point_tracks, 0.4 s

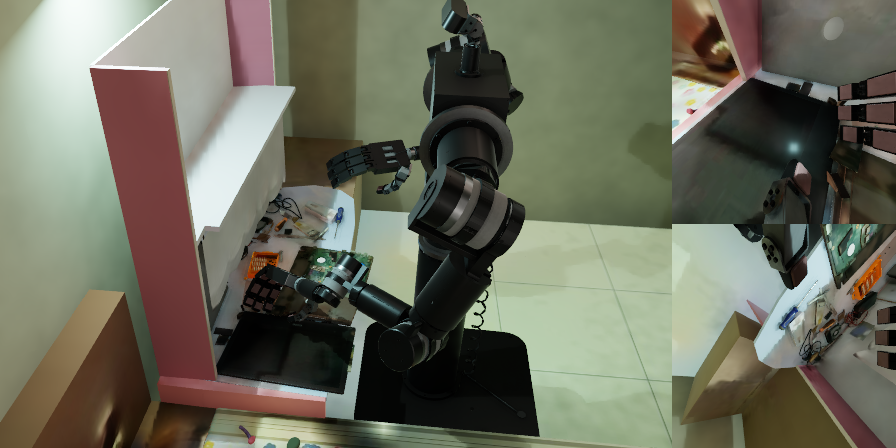R 121 -139 2299, -40 91 -13, -88 -34 33, 117, tips -36 85 166, 68 209 226, 63 236 201, 63 256 169. L -167 278 1918, 22 57 79, 96 3 -28, 88, tips -28 -96 159, 7 -185 190, -3 -212 168, -4 -230 138. Camera 1361, 0 -83 -56
0: (382.2, 156.1, 2.315)
1: (386.4, 191.7, 2.277)
2: (352.5, 179.6, 2.322)
3: (-0.036, 0.085, 0.166)
4: (0.068, 0.209, 0.226)
5: (0.063, 0.236, 0.201)
6: (0.063, 0.256, 0.169)
10: (269.2, 296.7, 1.823)
11: (297.8, 317.1, 1.903)
12: (264.4, 314.4, 1.934)
13: (-0.028, -0.096, 0.159)
14: (0.007, -0.185, 0.190)
15: (-0.003, -0.212, 0.168)
16: (-0.004, -0.230, 0.138)

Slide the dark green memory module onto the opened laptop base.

0: (382.1, 156.1, 2.315)
1: (386.3, 191.7, 2.277)
2: (352.4, 179.6, 2.322)
4: (0.067, 0.209, 0.226)
10: (270.6, 295.8, 1.827)
11: (299.0, 316.0, 1.907)
12: (265.7, 313.6, 1.937)
13: (-0.028, -0.096, 0.158)
14: (0.006, -0.185, 0.190)
